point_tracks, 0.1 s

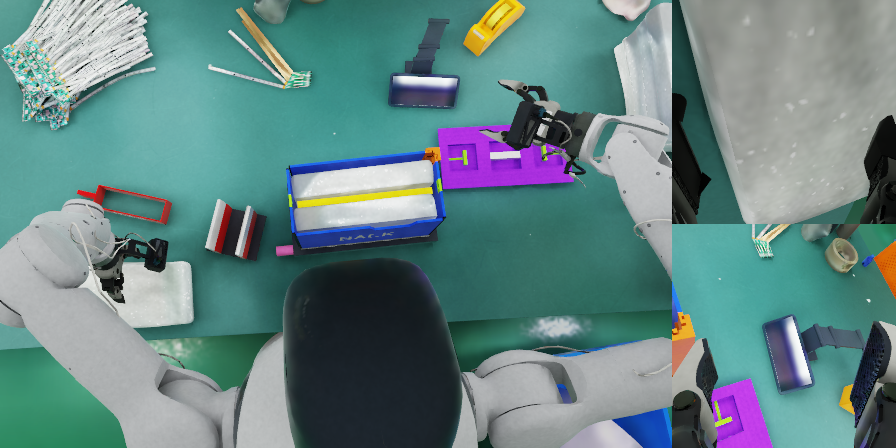R 281 -211 982, -81 -38 44, 29 -92 -26, 85. L -479 124 1231, 0 45 89, 3 89 -45, 97. Camera 1279, 0 -16 -99
0: (557.2, 127.1, 0.928)
1: (480.9, 135.0, 0.995)
2: (502.0, 78.5, 0.968)
10: (104.5, 257.5, 1.124)
11: (121.0, 303.2, 1.204)
12: (128.4, 255.0, 1.257)

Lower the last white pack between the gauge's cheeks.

0: (557.2, 127.0, 0.928)
1: (481.0, 134.8, 0.995)
2: (501.9, 78.7, 0.968)
10: (104.7, 268.3, 1.120)
11: (121.3, 313.7, 1.200)
12: (128.7, 264.9, 1.254)
